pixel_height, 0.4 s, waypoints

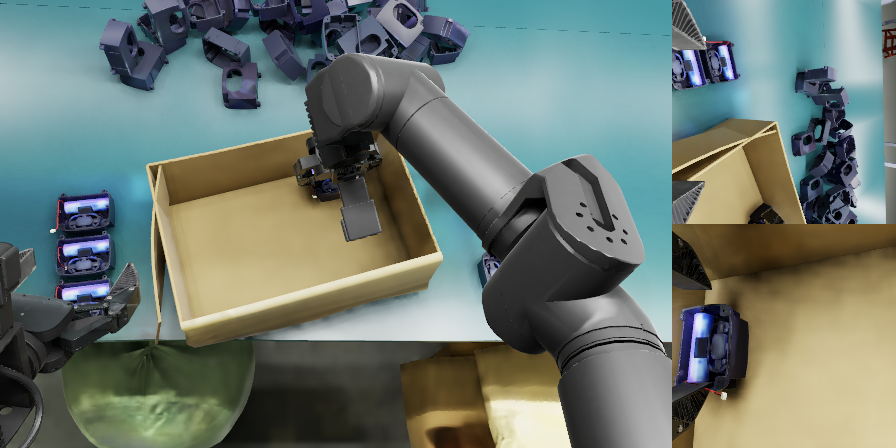R 64 815 428, 9 95 29, -96 17 -24, 83. L -233 649 222, 11 60 80, 99 -2 -13, 108. Camera 850, 7 92 38, 100 -8 0

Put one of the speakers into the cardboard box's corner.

R338173043505505481477
